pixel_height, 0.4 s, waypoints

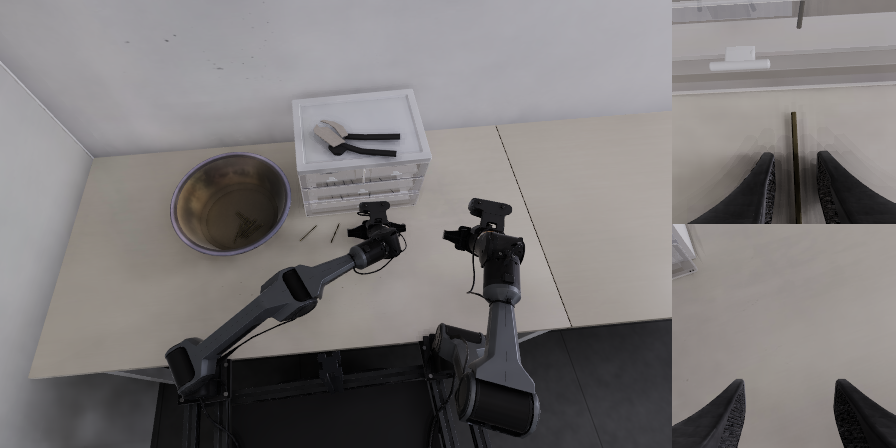R 313 792 365, 14 86 49, 97 -2 -25, 50. L 90 975 500, -8 77 63, 99 3 10, 22. Camera 988, -2 89 46, 100 2 0

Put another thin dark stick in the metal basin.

R475239196500500500501 L372223019500500499478
